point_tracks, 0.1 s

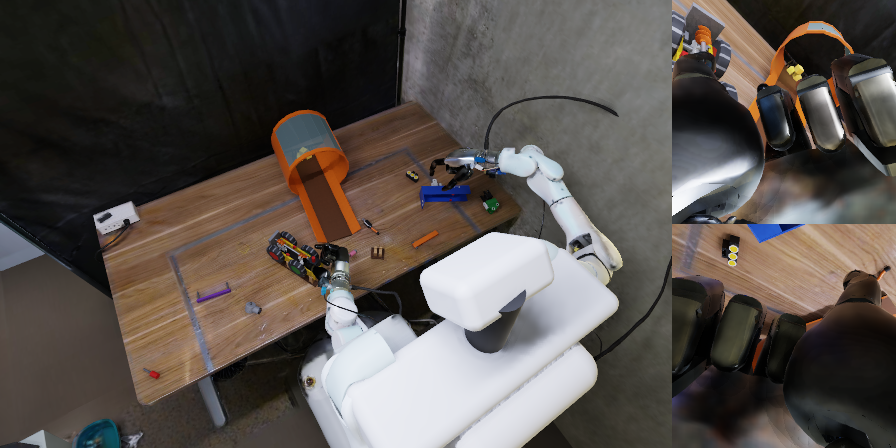R 357 -147 1359, -54 62 57, 50 78 -37, 57, tips 30 -124 247, 33 -193 247, 32 -137 143, 51 -142 133, 63 -143 118. L -78 92 1247, -80 -41 43, 59 -67 46, 47, tips -46 138 237, -45 194 237, -17 148 143, 1 156 132, 19 160 122. Camera 1249, 0 -55 -83
0: (465.2, 156.4, 1.291)
1: (433.2, 173.0, 1.374)
2: (446.6, 189.7, 1.345)
3: (0.030, -0.124, 0.247)
4: (0.033, -0.193, 0.247)
5: (0.032, -0.137, 0.143)
6: (0.051, -0.142, 0.133)
7: (0.063, -0.143, 0.118)
10: (342.1, 270.7, 1.195)
11: (317.6, 245.8, 1.262)
12: (304.6, 260.7, 1.232)
13: (-0.046, 0.138, 0.237)
14: (-0.045, 0.194, 0.237)
15: (-0.017, 0.148, 0.143)
16: (0.001, 0.156, 0.132)
17: (0.019, 0.160, 0.122)

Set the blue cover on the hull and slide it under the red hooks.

0: (467.6, 156.5, 1.302)
1: (440.1, 172.2, 1.405)
2: (451.3, 189.5, 1.367)
3: (0.030, -0.125, 0.247)
10: (342.1, 270.7, 1.196)
11: (317.9, 245.4, 1.263)
12: (304.3, 261.1, 1.231)
